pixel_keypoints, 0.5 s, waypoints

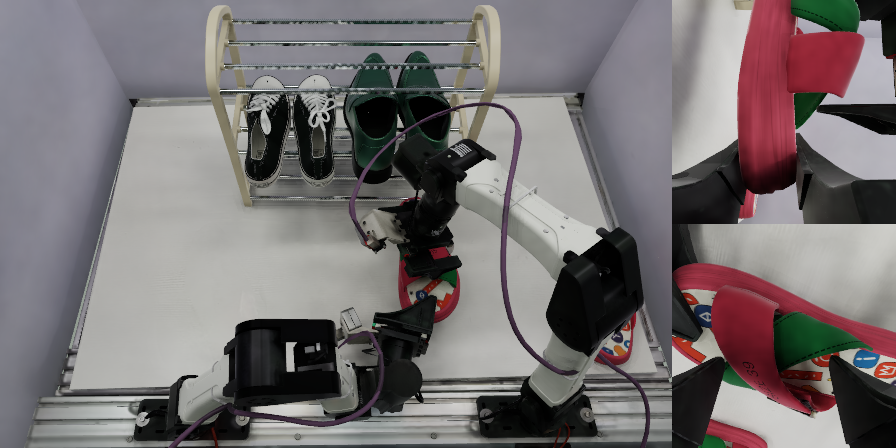R 156 57 904, -25 62 74, -34 -78 53, 88. L 165 148 906, 26 -80 53, -2 -56 -83, 30. Camera 952, -1 -50 -87

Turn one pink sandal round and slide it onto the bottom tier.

R627454416609567417585487432 L578714500589616514588623486
